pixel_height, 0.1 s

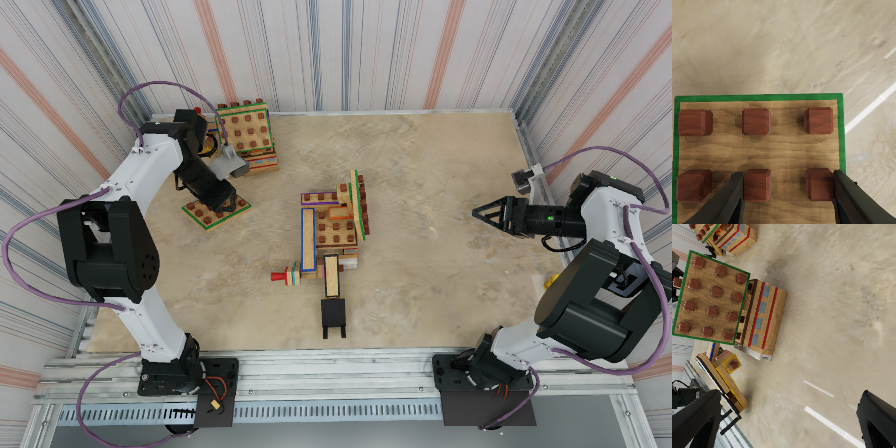R 298 664 393, -77 52 38, 62 74 25, 69. L -265 732 474, 20 98 8, 75 -10 -65, 45. Camera 845, -1 87 49, 100 1 0

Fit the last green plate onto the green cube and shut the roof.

R484216181500500500501 L233190146508477507455
